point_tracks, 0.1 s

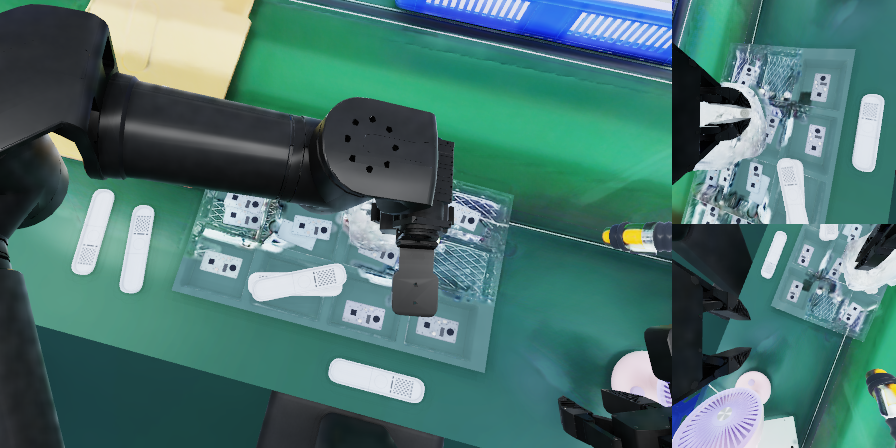R 318 229 518, -3 11 99, 99 -12 5, 49. L 107 4 631, 9 16 98, -99 -6 10, 17. Camera 692, 1 -27 -96
0: (667.2, 446.3, 0.399)
1: (561.4, 409.1, 0.517)
2: (614.0, 401.3, 0.520)
10: (413.1, 212.0, 0.513)
11: (393.8, 225.8, 0.633)
12: (418.0, 227.2, 0.629)

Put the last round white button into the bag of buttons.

0: (667.2, 446.3, 0.399)
1: (561.3, 409.1, 0.517)
2: (614.1, 401.2, 0.520)
10: (411.3, 212.1, 0.522)
11: (397.8, 225.4, 0.641)
12: (412.8, 226.3, 0.639)
